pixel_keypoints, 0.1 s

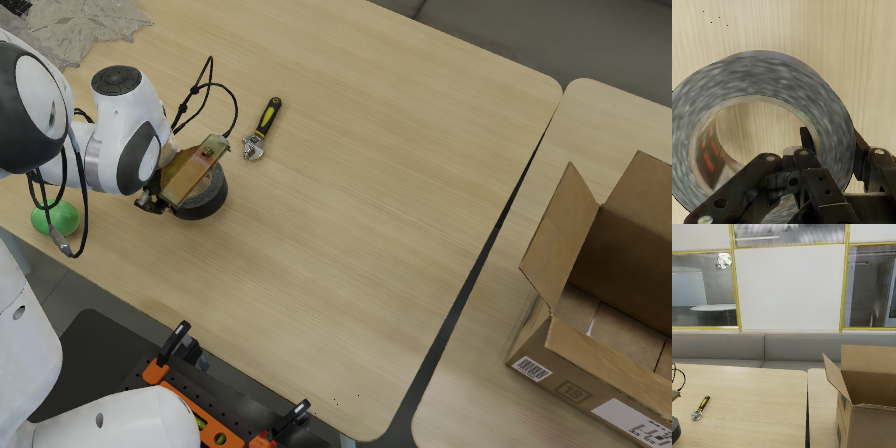R -301 -41 1168, 2 47 88, -54 75 -39, 30. Camera 1089, 0 -47 -88

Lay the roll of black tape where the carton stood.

R343421487360466484353478493
